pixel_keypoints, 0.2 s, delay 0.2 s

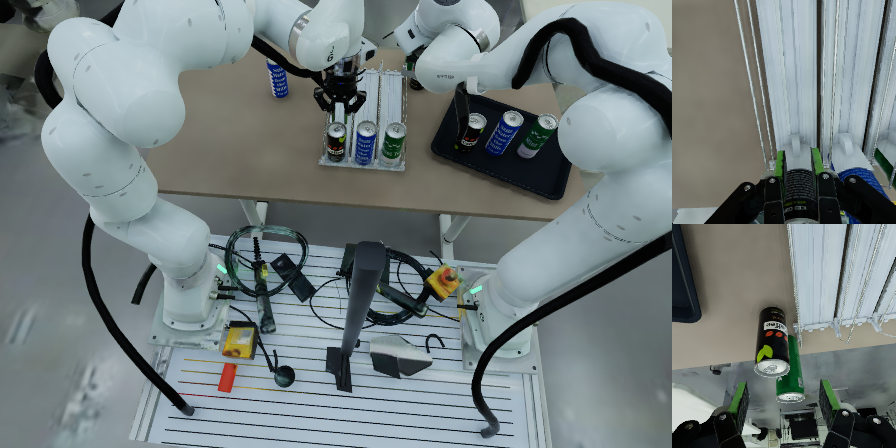R 235 -478 1050, 9 -10 99, -97 -22 7, 70. L 9 -290 1038, -2 49 87, 100 9 -3, 29. Camera 907, 1 -43 -90

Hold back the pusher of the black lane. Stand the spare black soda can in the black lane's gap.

R594218517603246514574238515 L504292498513347498492344499
